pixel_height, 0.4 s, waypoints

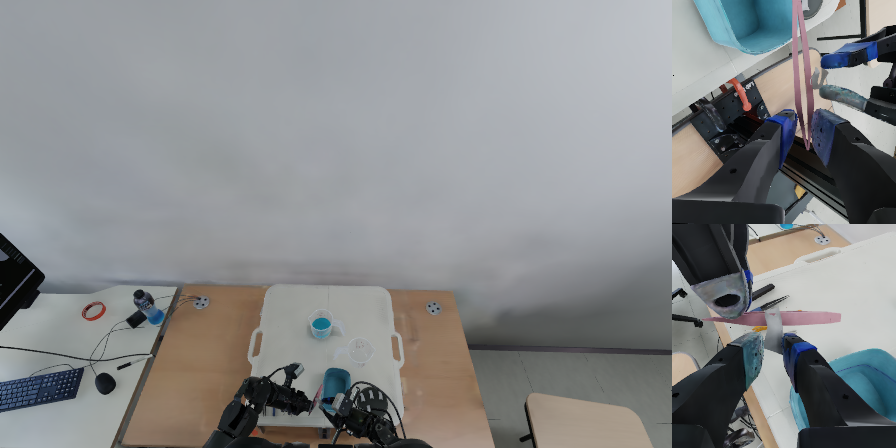R -6 1073 295, -82 34 46, 48 0 88, 11. L -41 1069 286, 71 71 0, 66 -66 -36, 10. Camera 1238, 2 72 70, 100 -3 0

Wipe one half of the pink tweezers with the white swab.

R325395162500500500489 L310407169500500500490
